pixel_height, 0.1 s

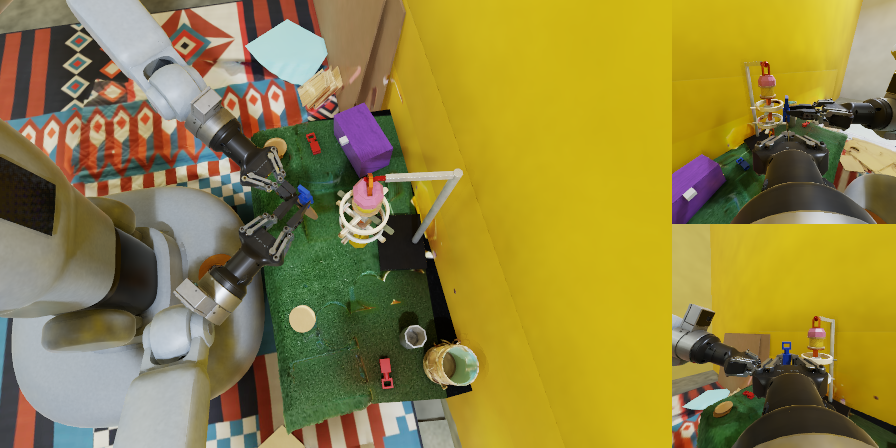R -61 612 267, 64 -5 77, 77 -1 -64, 19. L -68 662 284, 73 35 -59, -63 1 -78, 2. Camera 848, 0 94 35, 100 0 0

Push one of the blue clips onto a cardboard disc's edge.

R301207217493501496487 L300204187499501499498
